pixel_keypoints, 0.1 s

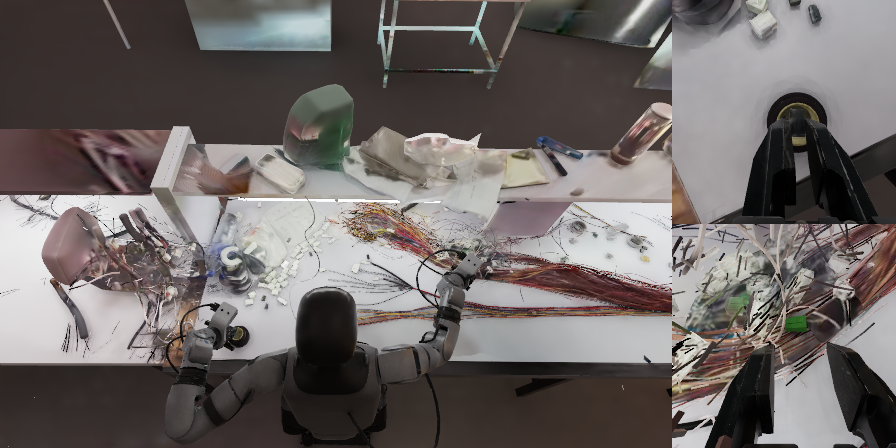R 428 156 1144, 59 -14 80, 70 59 -41, 36. L -298 308 1016, 22 11 97, 90 37 -24, 11. Camera 1085, 1 -56 -83

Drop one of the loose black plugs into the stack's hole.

R619586500624564498637578502 L375673498400663499395658497
